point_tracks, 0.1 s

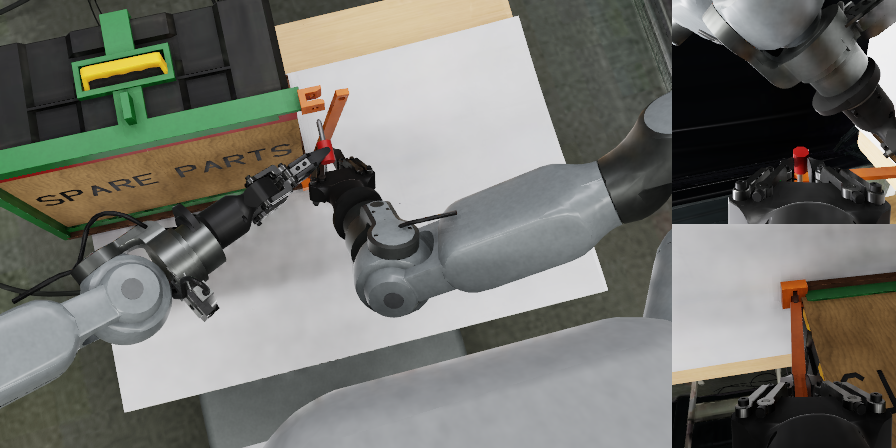R -19 -108 1088, -27 -54 79, -96 21 -18, 16. L -17 -83 896, 75 -56 35, -25 25 93, 16. Camera 1197, 0 -21 -98
0: (346.0, 192.2, 0.993)
1: (335.0, 148.0, 1.091)
2: (311.4, 152.7, 1.085)
10: (242.3, 209.8, 0.853)
11: (318.2, 160.3, 0.913)
12: (325.3, 150.0, 0.879)

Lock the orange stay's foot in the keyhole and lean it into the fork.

0: (343.7, 192.2, 0.992)
1: (328.1, 148.9, 1.089)
2: (314.9, 151.8, 1.086)
10: (242.1, 208.9, 0.853)
11: (319.5, 157.2, 0.905)
12: (323.4, 151.6, 0.887)
